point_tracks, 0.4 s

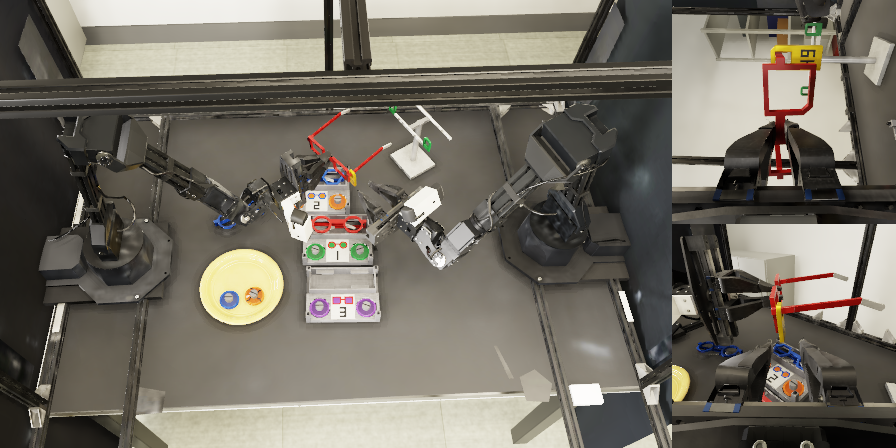R 65 -68 1202, -67 -63 39, 74 -57 35, 27. L -18 -133 1217, 81 -53 27, 4 50 87, 7. Camera 1175, 0 -52 -86
0: (411.0, 227.8, 1.155)
1: (359.7, 196.5, 1.193)
2: (376.6, 183.6, 1.210)
10: (278.5, 188.8, 1.185)
11: (327.6, 162.6, 1.229)
12: (327.0, 154.8, 1.205)

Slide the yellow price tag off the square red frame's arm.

0: (411.3, 226.7, 1.154)
1: (360.0, 195.2, 1.192)
2: (377.1, 182.4, 1.209)
10: (278.4, 188.9, 1.185)
11: (327.5, 161.6, 1.226)
12: (327.0, 155.8, 1.208)
